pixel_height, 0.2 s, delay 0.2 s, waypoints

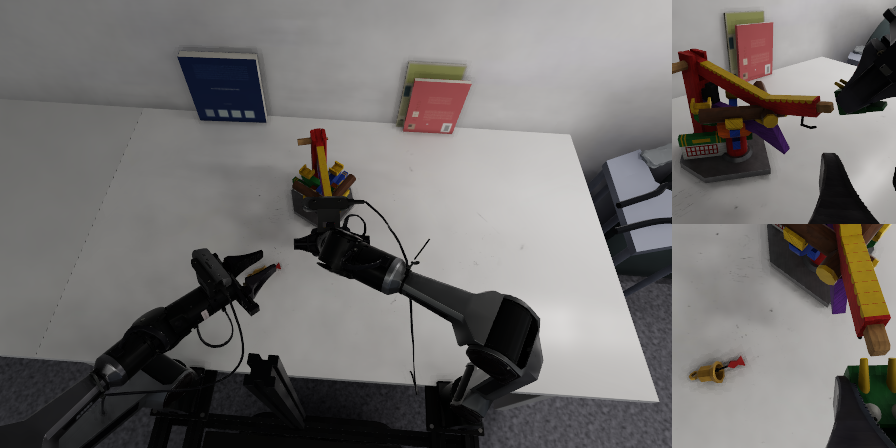R 0 731 398, -9 83 56, 100 5 8, 26. L -126 712 330, 74 15 65, 66 -2 -75, 35. Camera 948, 2 86 51, 100 -2 0

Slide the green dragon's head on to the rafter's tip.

R336239197501510488474 L264264235499500501501
